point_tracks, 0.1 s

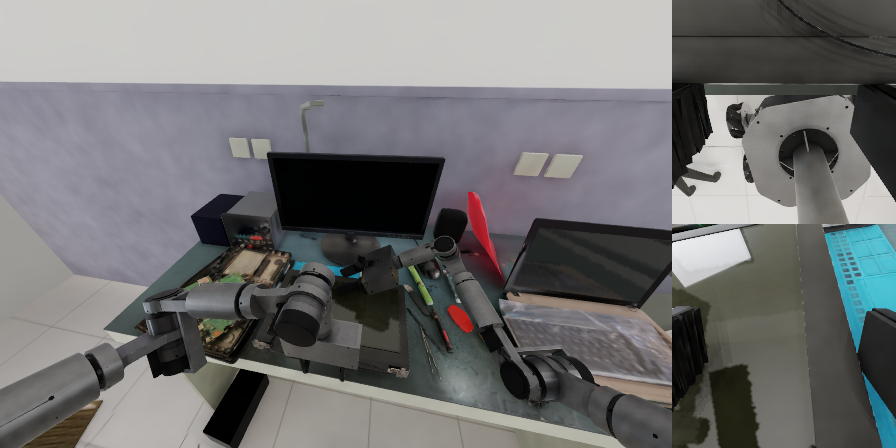R 22 170 678, -85 39 35, 19 -40 90, 72. L -25 314 498, 1 80 60, 98 11 -15, 71. Base. Camera 578, 0 -83 -56
0: (380.5, 268.2, 0.636)
1: (340.7, 291.4, 0.637)
2: (345.7, 272.0, 0.719)
10: (321.9, 340.6, 0.427)
11: (345.1, 372.3, 0.491)
12: (304.2, 363.8, 0.506)
base: (0.000, 0.000, 0.000)

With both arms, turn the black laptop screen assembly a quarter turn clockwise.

0: (381.2, 264.1, 0.627)
1: (340.8, 287.5, 0.628)
2: (345.8, 268.4, 0.710)
10: (321.7, 335.9, 0.418)
11: (345.5, 368.7, 0.482)
12: (303.8, 360.2, 0.497)
